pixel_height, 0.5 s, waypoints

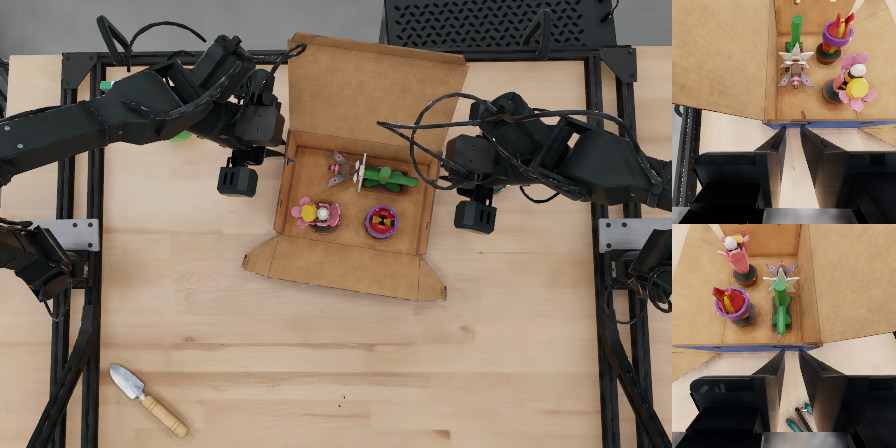R 157 761 152, -55 83 9, 16 0 99, 15. L -112 762 193, 56 82 -9, -15 -1 -99, 15. Camera 847, -2 100 9, 100 2 0

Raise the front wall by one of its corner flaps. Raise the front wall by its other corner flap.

R453247127524502455504 L250216124540506529504
